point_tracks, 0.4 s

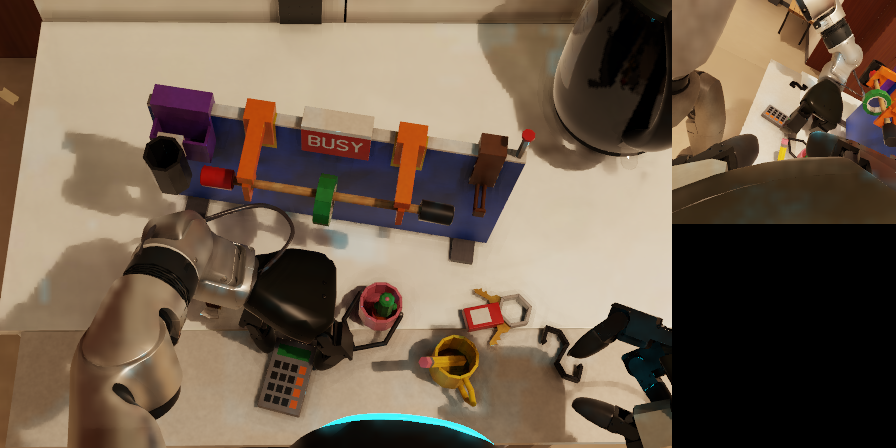R 200 126 697, -95 9 29, -11 -99 -5, 34, tips -30 63 127, -28 104 123, -56 44 54. L -42 132 878, -7 61 79, 97 23 -9, 42, tips 8 60 132, 5 110 136, 43 41 59. Camera 871, 2 -40 -92
0: (738.8, 370.5, 0.663)
1: (583.0, 408.9, 0.698)
2: (576.6, 344.8, 0.696)
3: (-0.030, 0.063, 0.127)
4: (-0.028, 0.104, 0.123)
5: (-0.056, 0.044, 0.054)
10: (299.5, 288.6, 0.783)
11: (324.2, 359.4, 0.875)
12: (266.3, 344.4, 0.881)
13: (0.008, 0.060, 0.132)
14: (0.005, 0.110, 0.136)
15: (0.043, 0.041, 0.059)

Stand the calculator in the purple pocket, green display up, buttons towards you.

0: (738.5, 370.4, 0.663)
1: (582.5, 406.7, 0.698)
2: (576.5, 347.2, 0.696)
4: (-0.028, 0.105, 0.123)
10: (291.1, 296.6, 0.747)
11: (313.8, 356.0, 0.847)
12: (266.9, 344.3, 0.851)
